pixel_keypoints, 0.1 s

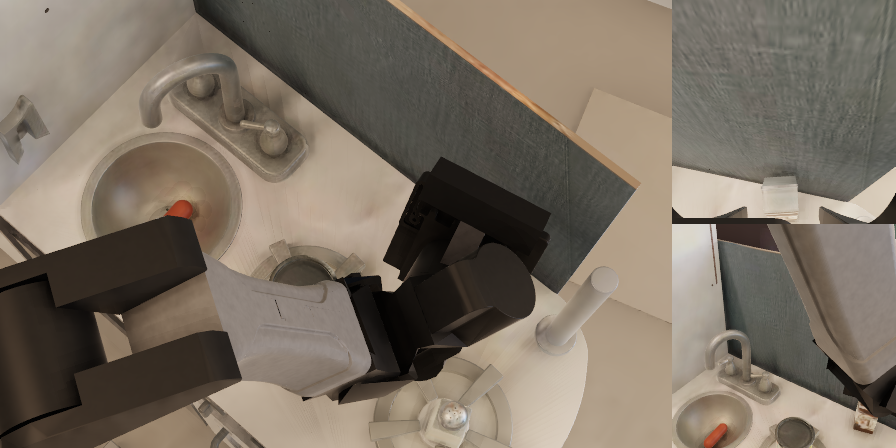R 116 17 972, 40 -55 73, 88 47 -13, 62. Camera 1054, 0 -32 -95

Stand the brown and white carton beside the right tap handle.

R595629510599472507678526506
